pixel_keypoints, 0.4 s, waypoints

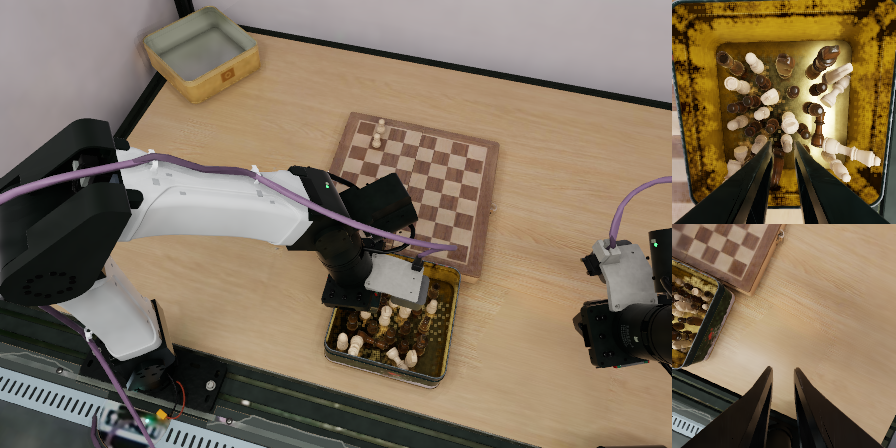R 316 126 618, -7 14 99, 99 -13 9, 20. L 49 112 722, 31 56 77, -26 83 -50, 20. Camera 725, 0 -52 -85

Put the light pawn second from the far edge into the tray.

R820662500739654500765647500 L510524448531612454537578453
